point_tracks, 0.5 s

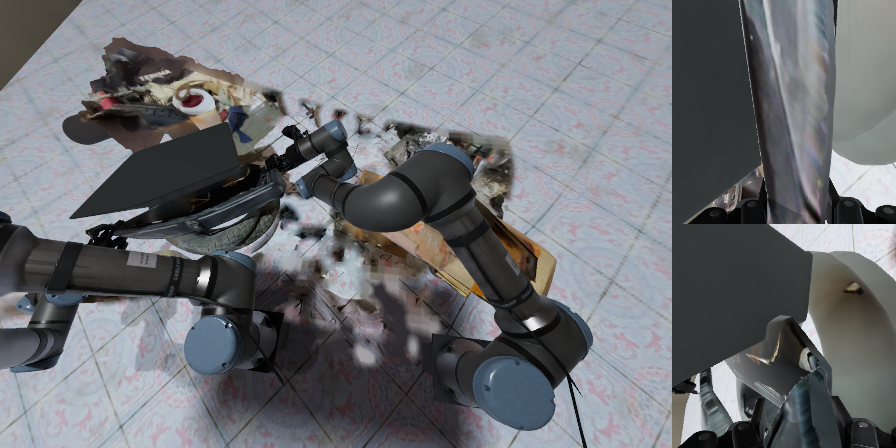R -256 -199 893, -85 35 39, 39 -6 92, 51. L -771 11 860, 17 -71 68, 1 70 72, 40. Camera 1017, -7 -38 -92
0: (293.3, 156.7, 0.847)
1: (261.9, 169.9, 0.861)
2: (274.2, 172.5, 0.926)
10: (95.4, 253.1, 0.778)
11: (129.3, 232.5, 0.882)
12: (118.5, 221.1, 0.839)

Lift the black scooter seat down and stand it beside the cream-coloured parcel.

0: (290.2, 149.1, 0.808)
1: (261.2, 163.9, 0.840)
2: (266.9, 165.3, 0.868)
10: (83.2, 249.9, 0.743)
11: (116.1, 224.9, 0.832)
12: (112.2, 220.8, 0.818)
